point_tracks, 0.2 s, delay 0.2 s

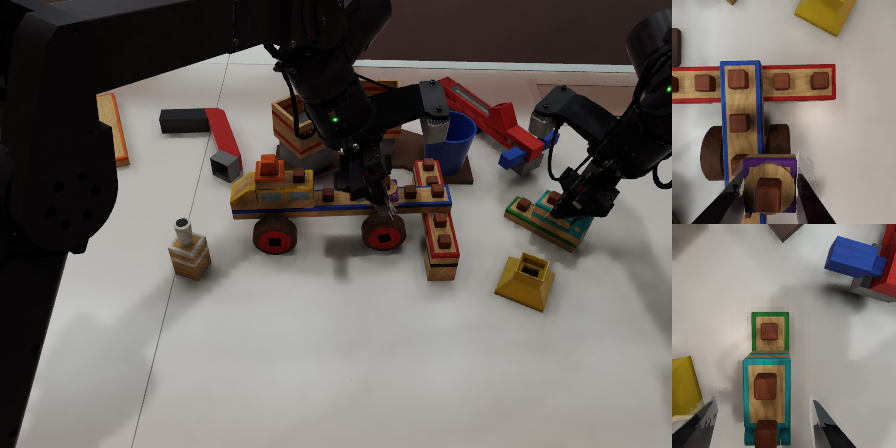R 276 -30 670, -28 48 83, 65 -54 53, 58. L 48 -39 628, 41 62 67, 1 73 -69, 31. Camera 533, 2 -68 -74
0: (646.6, 135.5, 0.570)
1: (557.2, 215.9, 0.649)
2: (585.5, 181.3, 0.690)
10: (335.5, 104.8, 0.548)
11: (381.3, 204.4, 0.611)
12: (378.5, 172.7, 0.646)

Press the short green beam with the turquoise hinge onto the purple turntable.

0: (622.9, 154.0, 0.598)
1: (540.1, 229.5, 0.676)
2: (568.5, 195.2, 0.718)
10: (335.3, 102.7, 0.555)
11: (380.4, 191.3, 0.628)
12: (379.2, 179.0, 0.642)
